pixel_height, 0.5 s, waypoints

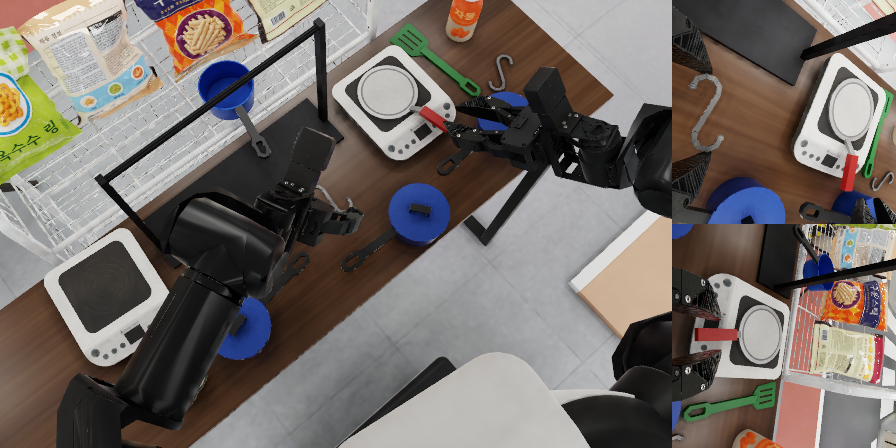R 189 925 486, -64 56 52, 62 -1 78, 31. L -8 976 366, 30 82 48, 89 -6 -46, 78. Camera 1040, 0 95 32, 100 0 0

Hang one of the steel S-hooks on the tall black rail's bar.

R454117115500500500501 L312204115505477463459
